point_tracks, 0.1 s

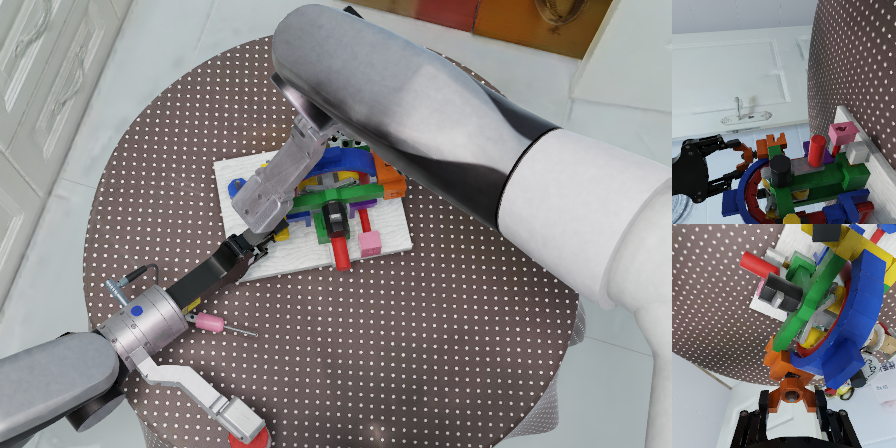R 55 -80 964, 21 15 96, -63 -74 26, 43. L -67 6 1004, 75 -58 34, -16 34 93, 16. Camera 1075, 0 -32 -95
0: (368.0, 116.0, 0.849)
1: (408.8, 168.9, 0.956)
2: (369.6, 125.3, 0.973)
10: (184.4, 297.0, 0.963)
11: (272.2, 235.2, 1.020)
12: (275.3, 224.1, 0.987)

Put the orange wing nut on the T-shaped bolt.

0: (361.4, 112.8, 0.851)
1: (391.7, 155.2, 0.962)
2: (381.6, 139.9, 0.968)
10: (184.4, 297.1, 0.963)
11: (273.0, 232.9, 1.013)
12: (274.8, 226.7, 0.994)
